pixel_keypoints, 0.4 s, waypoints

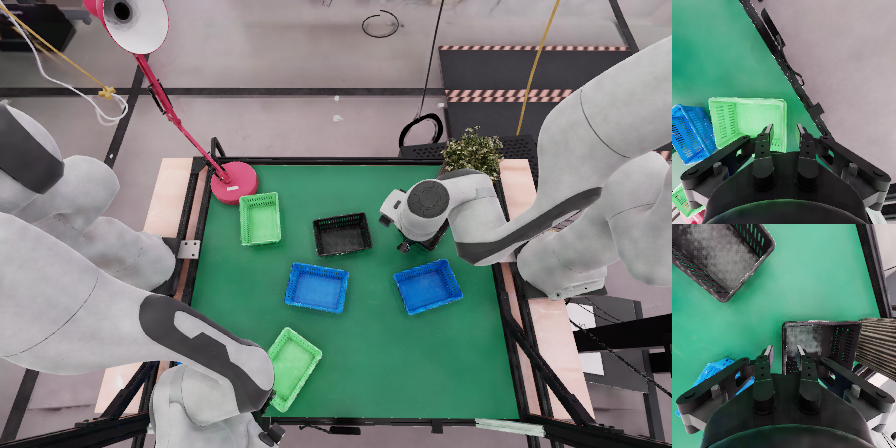R 208 31 893, 14 23 96, 58 -81 11, 36. L -160 401 737, 14 22 96, -54 83 -11, 36. Camera 922, -1 -40 -92

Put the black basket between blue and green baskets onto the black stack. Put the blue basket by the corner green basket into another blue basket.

R554466482546507474550484486 L387757483398759477417738480
